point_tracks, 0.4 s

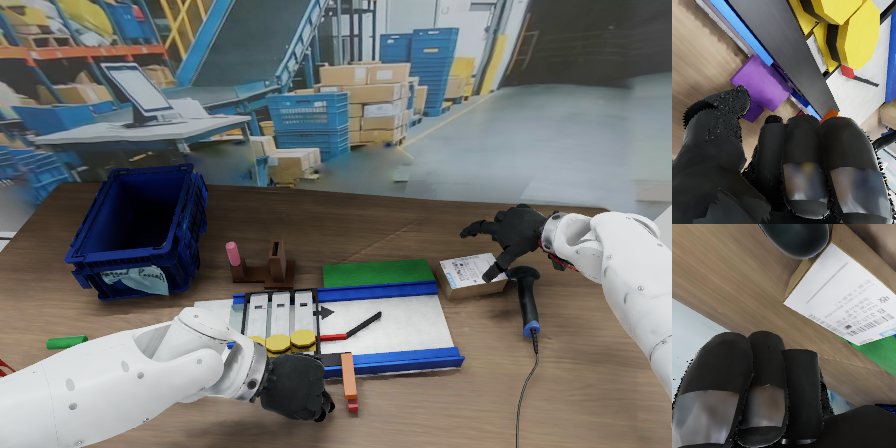R 327 71 772, -32 72 62, 17 69 -71, 91, tips -61 -87 189, -53 -207 189, -19 -128 102, 4 -122 105, 16 -120 95. L -51 291 634, 0 57 82, 100 -4 3, 29, tips -19 114 194, -21 158 197, -21 118 118, -1 113 120, 10 115 110. Camera 684, -1 -70 -71
0: (528.3, 216.1, 0.698)
1: (480.0, 239.1, 0.811)
2: (504.8, 278.7, 0.733)
3: (-0.061, -0.087, 0.189)
4: (-0.053, -0.207, 0.189)
5: (-0.019, -0.128, 0.102)
6: (0.004, -0.122, 0.105)
7: (0.016, -0.120, 0.095)
10: (301.5, 376.9, 0.535)
11: (320.9, 391.6, 0.635)
12: (292.2, 393.2, 0.633)
13: (-0.019, 0.114, 0.194)
14: (-0.021, 0.158, 0.197)
15: (-0.021, 0.118, 0.118)
16: (-0.001, 0.113, 0.120)
17: (0.010, 0.115, 0.110)

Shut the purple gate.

0: (527.2, 216.2, 0.706)
1: (479.1, 239.9, 0.818)
2: (505.9, 279.2, 0.738)
3: (-0.061, -0.087, 0.190)
4: (-0.053, -0.207, 0.190)
10: (301.9, 389.7, 0.539)
11: (323.8, 399.6, 0.641)
12: (289.8, 401.2, 0.640)
13: (-0.022, 0.111, 0.194)
14: (-0.023, 0.162, 0.198)
